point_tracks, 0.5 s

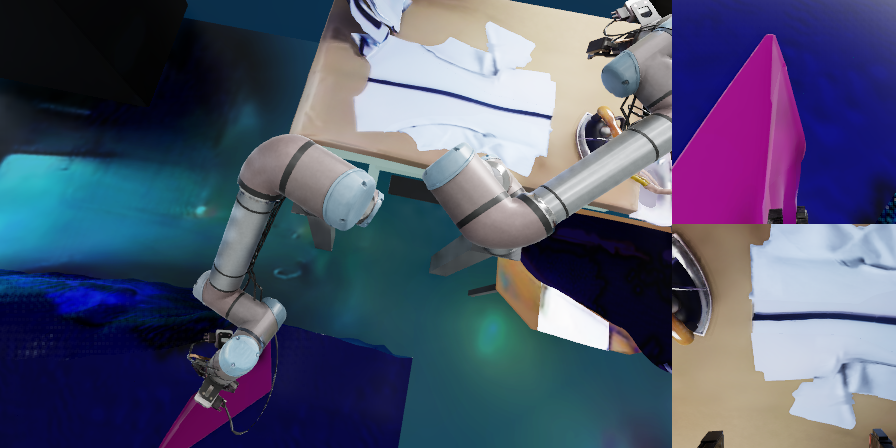R 683 -418 966, 11 -22 97, -97 -22 6, 87. L -342 421 1040, -46 48 75, -80 -59 -11, 9. Camera 1280, 0 -25 -97
0: (639.4, 46.8, 0.850)
1: (630.0, 61.7, 0.963)
2: (586.6, 53.3, 0.969)
10: (219.9, 371.3, 0.950)
11: (205.0, 376.7, 1.038)
12: (214.1, 382.7, 1.041)

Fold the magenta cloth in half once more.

10: (232.9, 378.6, 0.956)
11: (218.9, 385.1, 1.045)
12: (225.5, 388.2, 1.049)
